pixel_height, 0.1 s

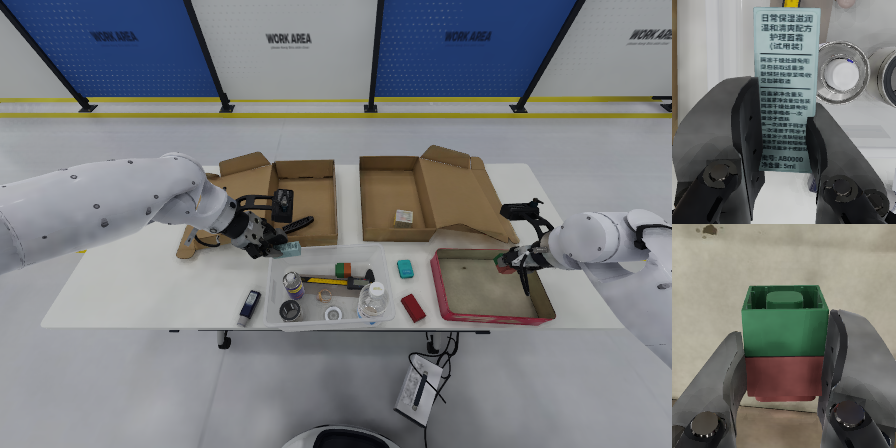R 412 575 287, -3 95 31, 100 2 4, 33. L -135 512 291, 54 84 1, 8 -4 -100, 18. Camera 682, -1 82 58, 100 1 0

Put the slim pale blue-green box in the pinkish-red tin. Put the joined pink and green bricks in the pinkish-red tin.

R494262097500501500496 L292249176495492494496
